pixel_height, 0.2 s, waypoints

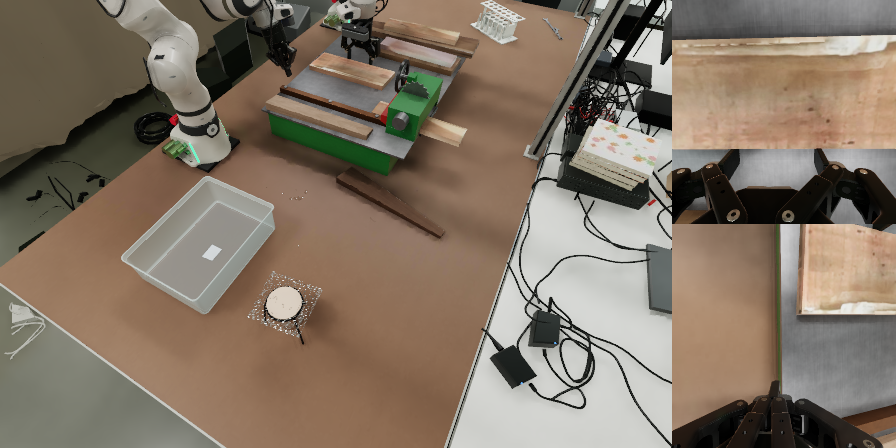R -181 739 1239, 27 95 -15, 84 -30 -45, 0. L 82 755 1330, -1 100 1, -88 -1 48, 87. Camera 868, -1 80 60, 100 1 0

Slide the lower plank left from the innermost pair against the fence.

R289074124500501499501 L354071108500499499501
